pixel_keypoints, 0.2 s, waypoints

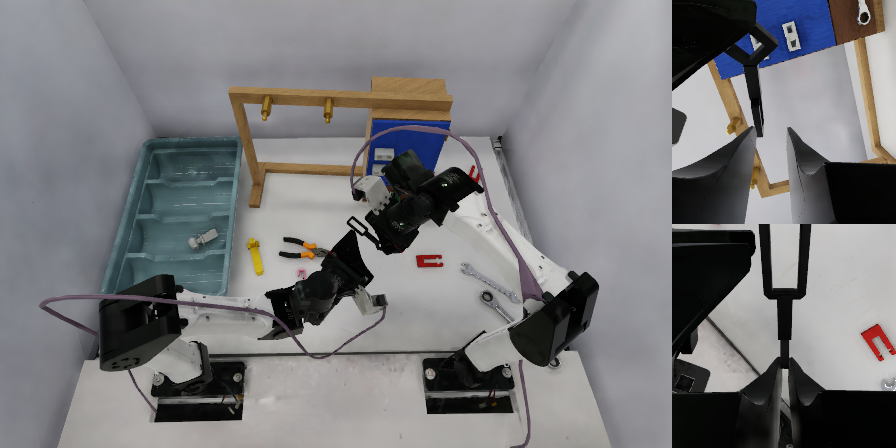R 108 50 822, -42 34 84, 58 -62 54, 6. L 32 33 828, 57 -60 56, -29 49 82, 26. Camera 942, 1 -53 -85

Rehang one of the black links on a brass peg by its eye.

R582508500547540503552531498 L484576492513525491520511490
